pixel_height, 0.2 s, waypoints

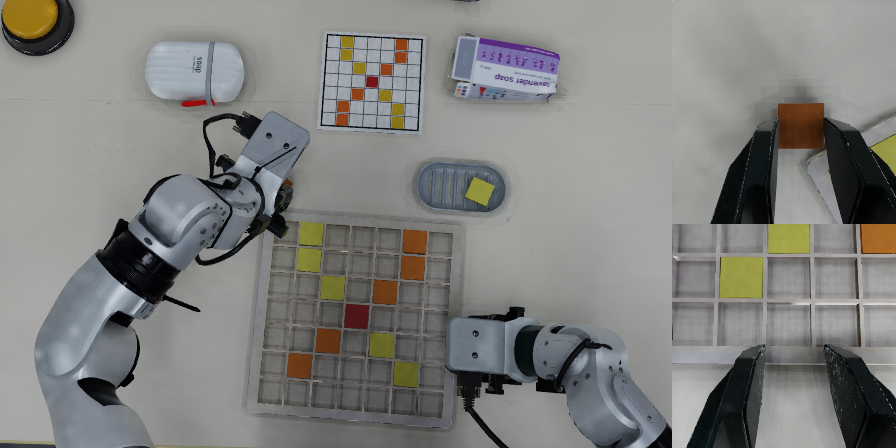R 111 846 20, -60 80 4, 7 0 100, 34. L -84 835 198, 23 91 36, 83 1 -56, 25. Camera 864, -2 98 18, 100 2 0

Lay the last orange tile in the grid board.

R457349013500502498499 L282228032499526495490
